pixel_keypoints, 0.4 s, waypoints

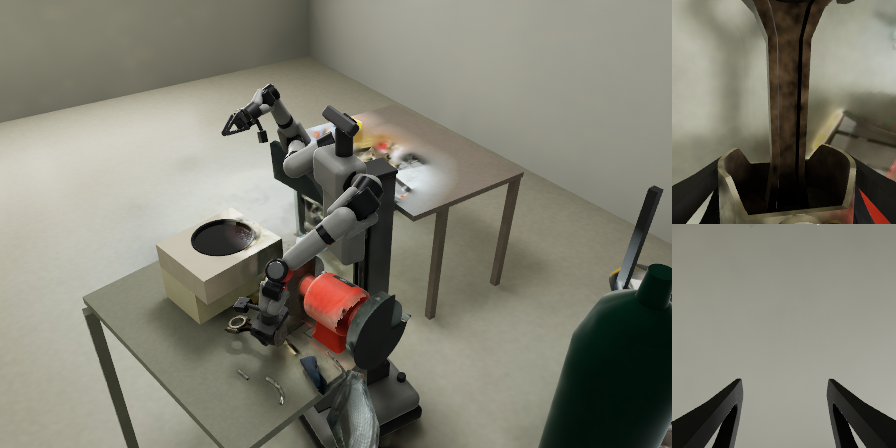R -367 -308 1991, -72 65 -25, 40 10 -91, 54. L -193 324 1740, -7 67 74, 42 -65 63, 67. Base. Camera 1316, 0 -83 -56

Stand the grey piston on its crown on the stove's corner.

R408343491389390485393376479 L428576446436599446427617464 B500500500
